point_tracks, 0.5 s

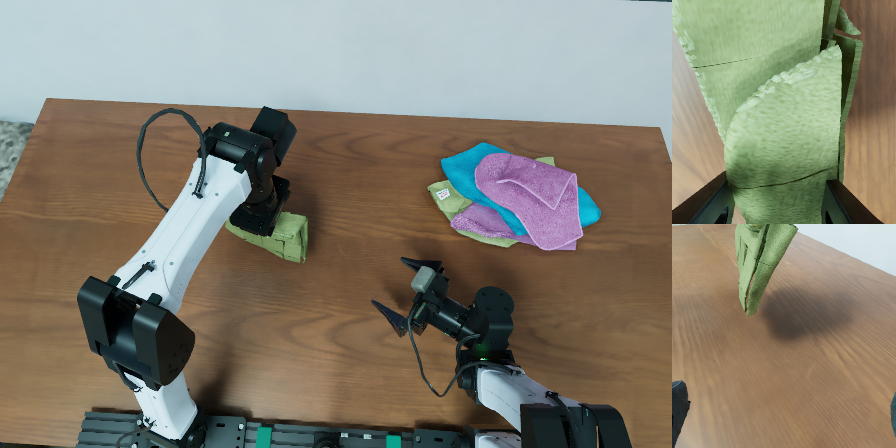R 104 109 769, -79 -44 43, 58 -76 29, 94. L -126 -9 758, -2 34 94, 35 -88 32, 39. Camera 868, 0 -41 -91
0: (451.5, 318.0, 0.718)
1: (375.4, 308.1, 0.752)
2: (409.1, 258.8, 0.786)
10: (256.8, 192.2, 0.645)
11: (273.5, 205.1, 0.768)
12: (260.5, 233.5, 0.749)

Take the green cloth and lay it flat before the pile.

0: (441.0, 297.0, 0.728)
1: (364.9, 298.3, 0.742)
2: (390.2, 243.3, 0.778)
10: (268.5, 193.1, 0.612)
11: (290.9, 209.9, 0.732)
12: (272.9, 235.8, 0.716)
